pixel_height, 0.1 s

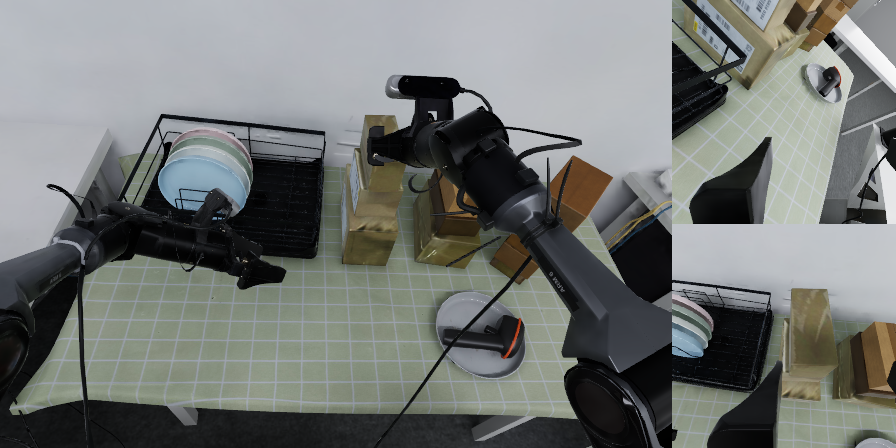R 153 411 482, -8 67 74, 99 1 11, 91. L -57 573 355, 85 51 13, 43 -53 -73, 100. Camera 765, 8 79 61, 99 -11 0

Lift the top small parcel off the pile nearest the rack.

R399138353497501498501 L276261192501502497500
